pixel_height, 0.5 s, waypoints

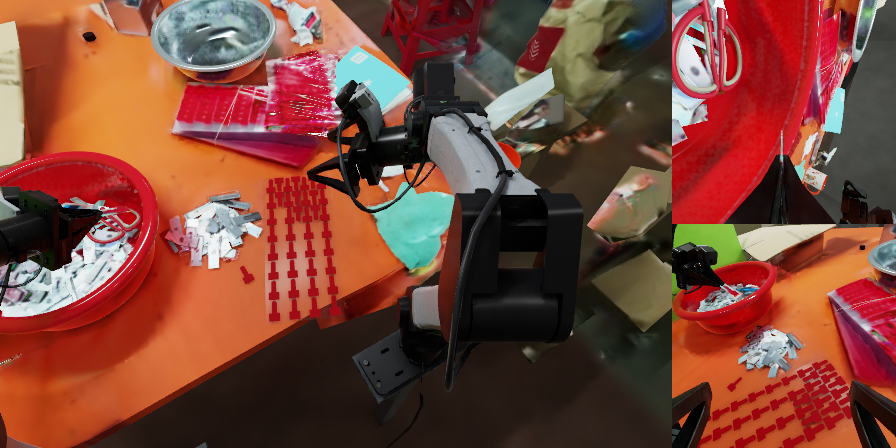R -12 505 458, -90 38 20, 28 17 95, 98. L -377 558 376, 37 59 72, 22 -81 54, 2. Camera 706, 0 84 54, 100 -1 0

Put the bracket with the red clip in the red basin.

R326153204499499502501 L085235074505474501498
